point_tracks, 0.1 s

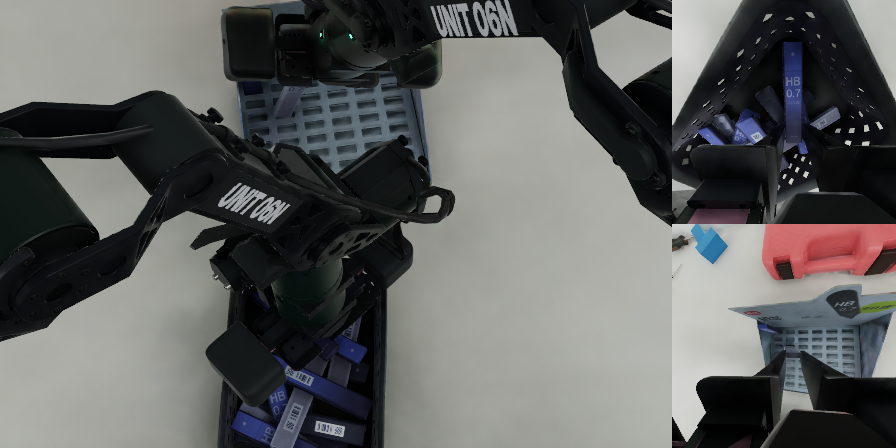R -24 -144 836, -31 0 95, 95 -3 31, 17. L -14 104 826, 6 50 86, 72 -62 30, 18. Camera 838, 1 -40 -92
0: (352.9, 38.6, 0.722)
1: (289.3, 63.8, 0.830)
2: (328.8, 64.6, 0.842)
10: (309.0, 281.2, 0.722)
11: (336.1, 327.2, 0.832)
12: (305.3, 355.0, 0.820)

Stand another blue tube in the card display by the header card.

0: (352.8, 41.7, 0.726)
1: (298.9, 66.6, 0.837)
2: (320.1, 67.1, 0.843)
10: (308.9, 281.1, 0.722)
11: (328.9, 333.6, 0.829)
12: (312.6, 348.3, 0.823)
